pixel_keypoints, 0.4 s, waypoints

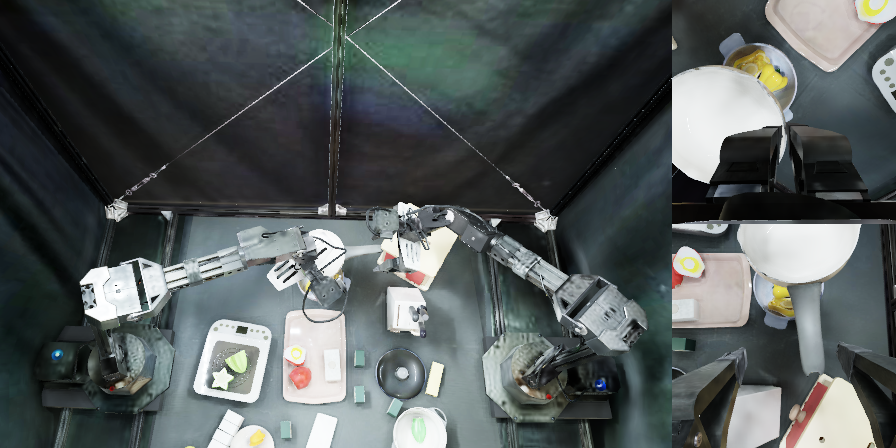R 90 66 1136, -67 35 66, -3 -89 45, 70. L -75 104 1135, 1 35 94, -77 60 -22, 1. Camera 1260, 2 -44 -90

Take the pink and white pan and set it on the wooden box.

R567512534528567527525515526 L463545500464572501470565499
